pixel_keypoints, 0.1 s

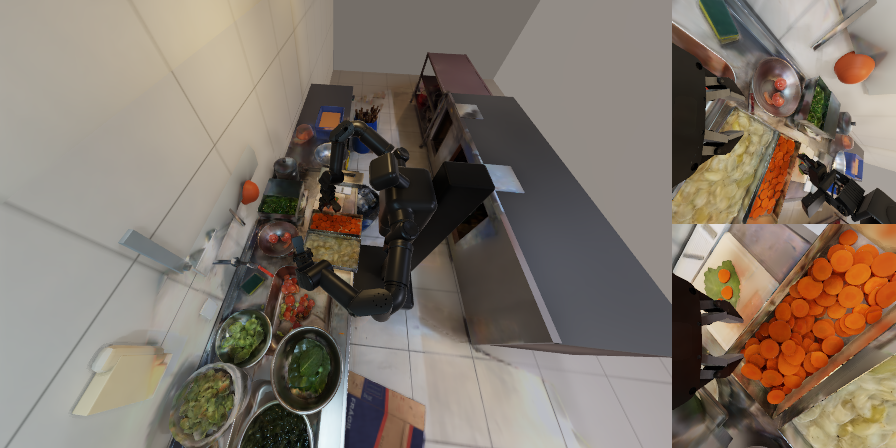R -81 -106 1365, -17 48 86, -79 46 -41, 50. L -179 146 1033, -24 -19 95, 94 -27 19, 49. Camera 1185, 1 -53 -85

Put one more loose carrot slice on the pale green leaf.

R492465494491475496486484491 L468554500473537501459545499
